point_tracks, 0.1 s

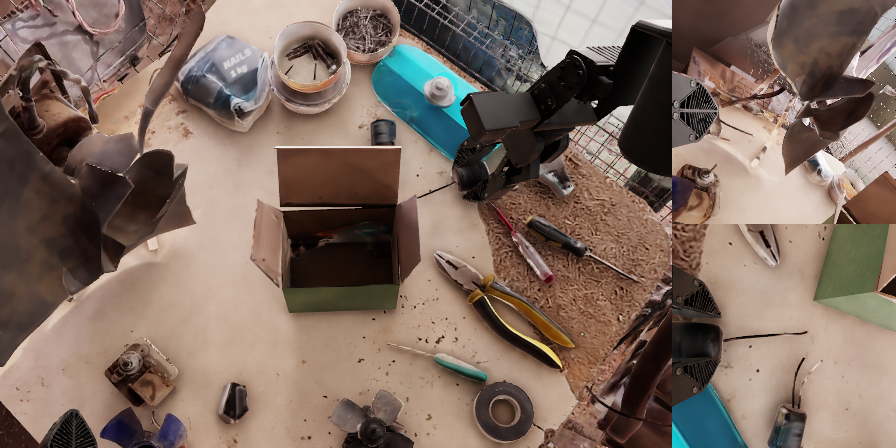R 174 -63 886, -38 39 83, -30 -91 29, 36. L -257 194 638, -20 -78 59, 72 28 63, 0. Camera 831, 0 -36 -93
0: (522.6, 130.5, 0.786)
1: (474.3, 195.3, 0.878)
2: (459.5, 158.3, 0.894)
10: (64.0, 561.3, 0.568)
11: (78.4, 426.9, 0.644)
12: (58.1, 425.0, 0.631)

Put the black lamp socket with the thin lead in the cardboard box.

0: (541.4, 106.3, 0.732)
1: (486.9, 171.7, 0.828)
2: (475.0, 143.0, 0.840)
10: (64.2, 561.1, 0.568)
11: (78.6, 426.7, 0.644)
12: (58.3, 424.7, 0.631)
